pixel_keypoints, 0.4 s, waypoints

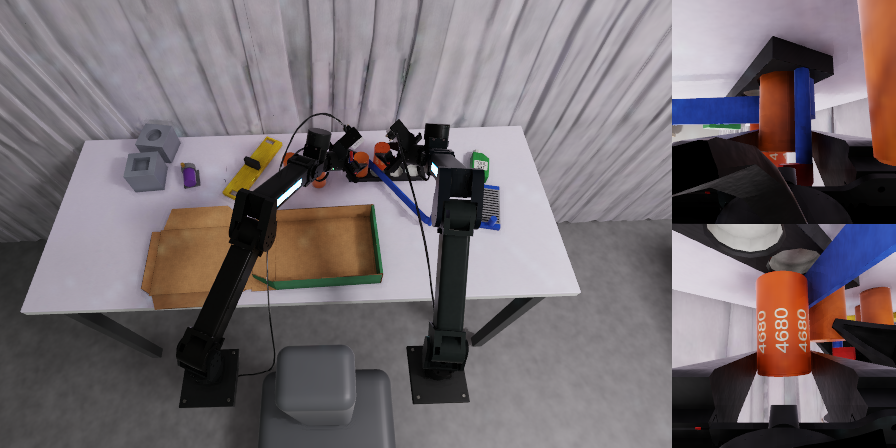R 140 -218 1166, -69 -24 68, -63 66 -41, 46. L 72 -192 1187, 76 -14 63, -50 -75 43, 46. Camera 1004, -2 -50 -87

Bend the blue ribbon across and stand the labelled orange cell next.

R575405490542398482539405497 L493414509521410502525415519
